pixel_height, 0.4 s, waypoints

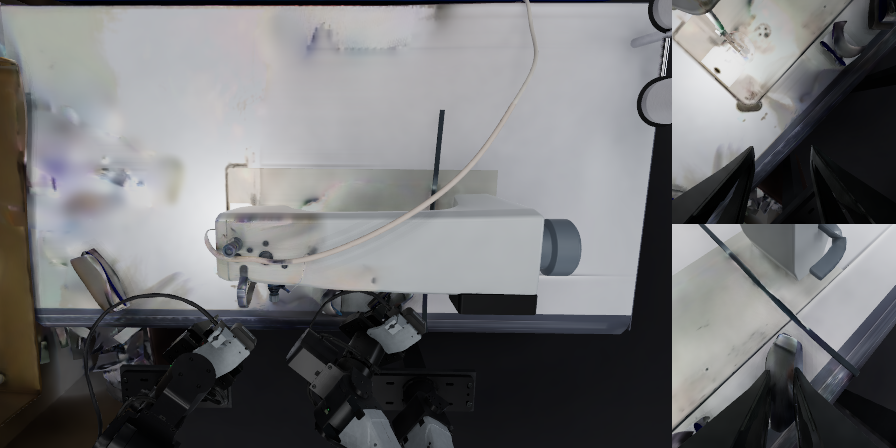R 81 816 -302, 45 77 45, 71 0 -70, 24. L -196 745 -326, 26 93 25, 69 0 -72, 55. Camera 857, -2 98 -19, 100 2 0

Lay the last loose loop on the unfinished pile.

R391305041500501500526 L225334113500501501501
